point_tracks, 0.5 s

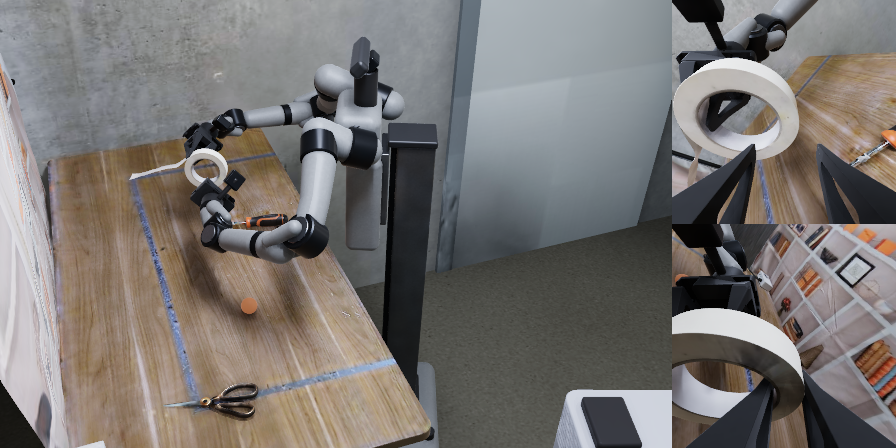R -392 -179 2048, -21 67 -72, -72 -60 -35, 23. L -330 -97 2038, -7 -45 89, 71 61 36, 51. Base. Camera 1247, 0 -83 -56
0: (207.3, 133.4, 2.134)
1: (198.9, 163.7, 2.056)
2: (186.7, 153.8, 2.041)
10: (211.5, 207.4, 1.931)
11: (225.1, 196.7, 2.051)
12: (205.0, 180.3, 2.026)
base: (0.000, 0.000, 0.000)

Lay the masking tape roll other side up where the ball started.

0: (207.7, 131.8, 2.142)
1: (196.2, 159.3, 2.060)
2: (190.5, 154.7, 2.053)
10: (210.6, 209.7, 1.923)
11: (226.3, 200.1, 2.045)
12: (202.5, 181.1, 2.016)
